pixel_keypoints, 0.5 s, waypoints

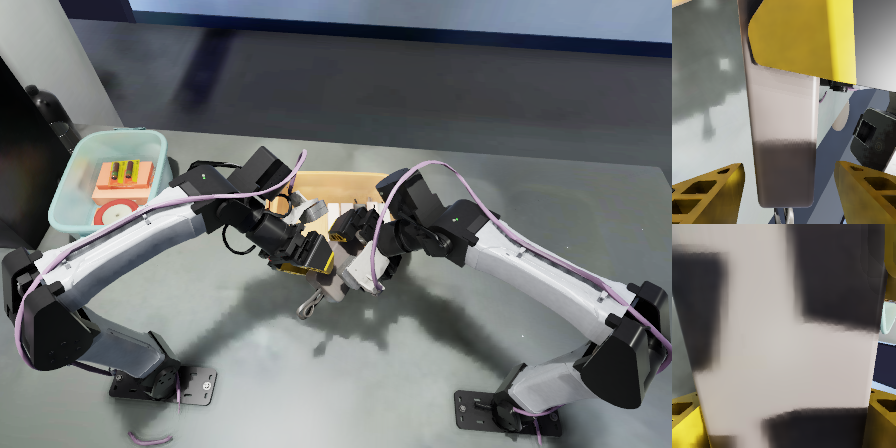R 23 50 755, -68 24 69, -61 -71 -36, 75. L -34 76 702, 69 59 43, 60 -14 -78, 58. Camera 863, 3 -57 -82

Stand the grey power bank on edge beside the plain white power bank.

R564517493520551483504521501 L430504506485562541479563476
